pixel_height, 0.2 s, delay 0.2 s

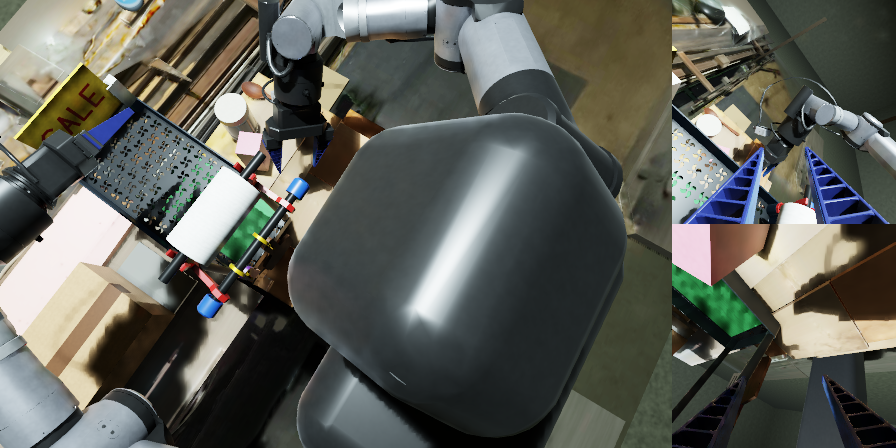R -84 808 281, -13 84 -52, 91 31 28, 78. L -295 504 244, 46 31 83, 67 -74 -9, 42. Camera 950, 0 98 18, 100 0 0

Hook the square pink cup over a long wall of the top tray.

R277149133539445521501 L121117446500500500501
